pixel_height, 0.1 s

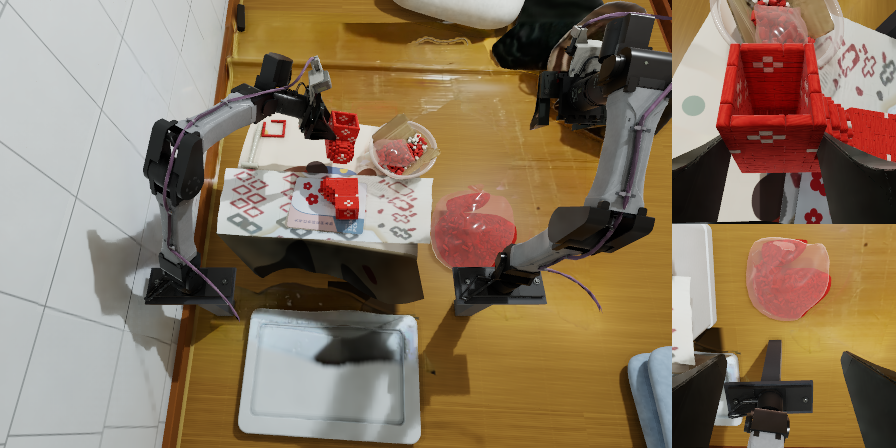R 453 687 511, -1 89 46, 100 2 -2, 87. L -27 840 620, 92 40 0, 11 -24 -96, 62. Camera 991, -2 92 38, 100 2 0

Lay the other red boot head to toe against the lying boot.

R555123304 L325131164490482514483
